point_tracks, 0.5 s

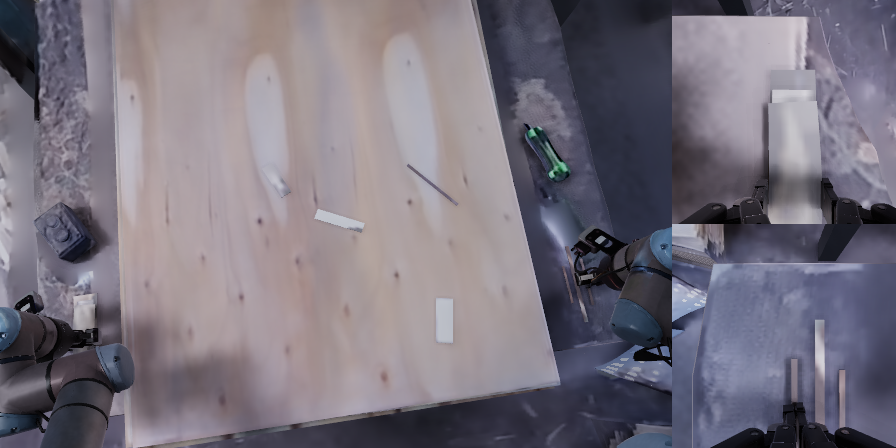R 545 123 1133, -1 27 96, -99 13 -4, 3. L -529 246 1096, 0 27 96, -99 13 -4, 46. Camera 1141, 0 -27 -96
0: (618.5, 271.1, 1.017)
1: (594.6, 280.4, 1.133)
2: (584.1, 281.8, 1.132)
10: (52.3, 338.9, 0.981)
11: (66.4, 344.5, 1.095)
12: (98.2, 340.1, 1.097)

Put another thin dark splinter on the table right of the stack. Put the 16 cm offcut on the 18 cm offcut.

0: (642.2, 260.8, 0.933)
1: (617.6, 271.6, 1.050)
2: (598.5, 274.3, 1.048)
10: (27.5, 334.8, 0.894)
11: (42.1, 342.0, 1.008)
12: (83.6, 335.9, 1.011)
